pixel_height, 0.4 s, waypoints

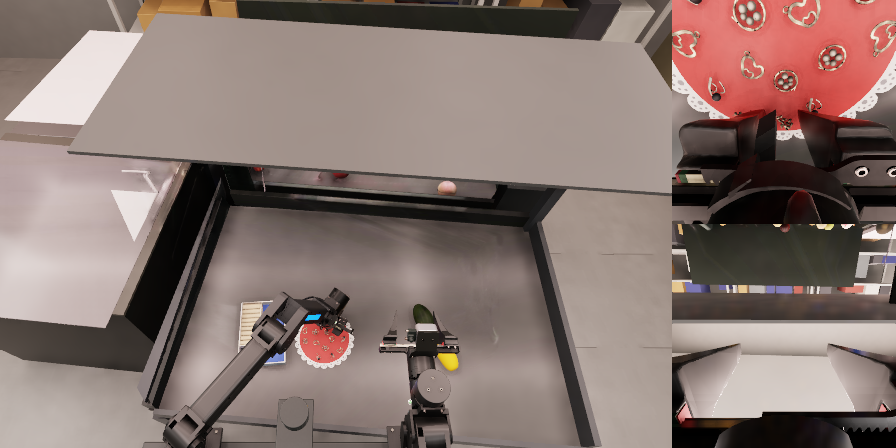R 202 854 340, 2 6 100, -100 2 2, 84. L 19 1329 501, 14 96 24, -87 0 50, 31. Camera 1344, 2 82 57, 100 -2 0

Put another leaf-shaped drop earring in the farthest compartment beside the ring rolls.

R415316490 L332323012500500499476
